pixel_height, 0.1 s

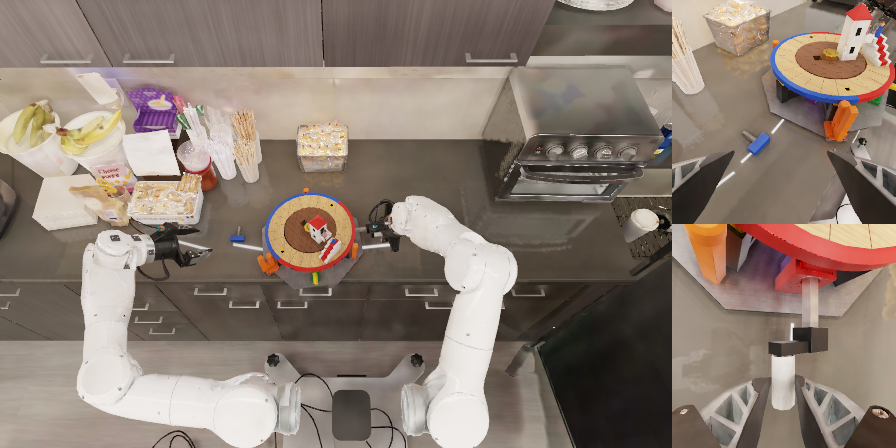R 139 1174 670, -25 92 31, -12 -35 93, 17. L -393 1060 582, 62 61 49, 61 1 -79, 77. Camera 1234, 0 86 51, 100 1 0

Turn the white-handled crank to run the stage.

R380234055500500500497 L203241173500500500501
